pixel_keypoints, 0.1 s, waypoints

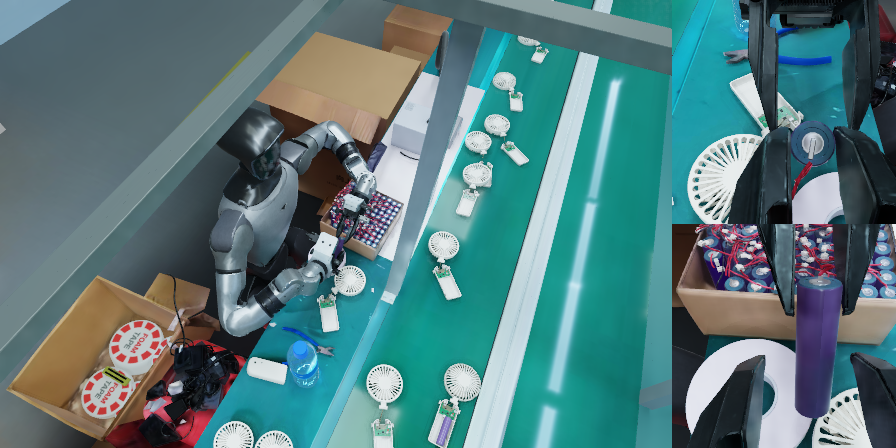R -1 71 1136, 38 -36 85, 90 38 -24, 37. L 16 40 1136, -43 89 -15, -89 -39 24, 18. Camera 1128, 0 -55 -84

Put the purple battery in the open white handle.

R483567509493533508509544510 L524464500503520498509524502
